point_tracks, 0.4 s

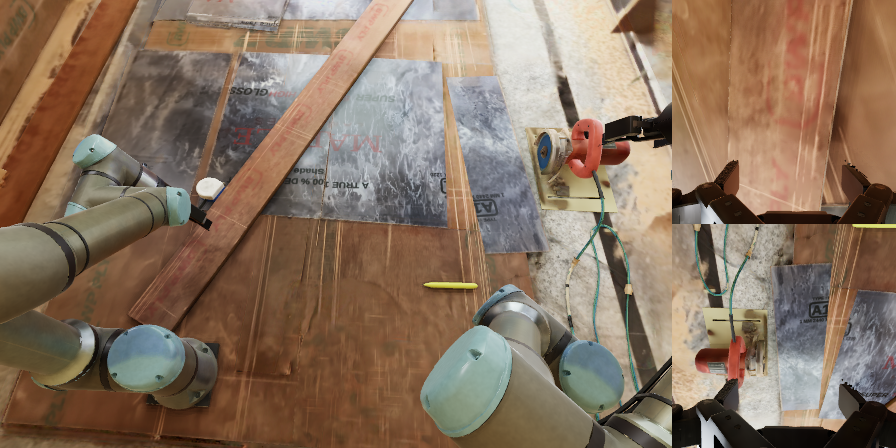R 520 -148 731, 1 2 100, -100 -3 1, 88. L -355 -1 1058, 42 46 78, -83 -14 53, 88. Camera 992, -1 -47 -88
0: (686.1, 122.3, 0.611)
1: (659.9, 141.3, 0.730)
2: (598.8, 139.4, 0.731)
10: (162.7, 200.0, 0.964)
11: (184.4, 220.7, 1.086)
12: (211.9, 226.6, 1.029)

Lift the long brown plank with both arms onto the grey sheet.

10: (161.1, 202.5, 0.960)
11: (185.2, 221.4, 1.084)
12: (210.6, 229.8, 1.022)
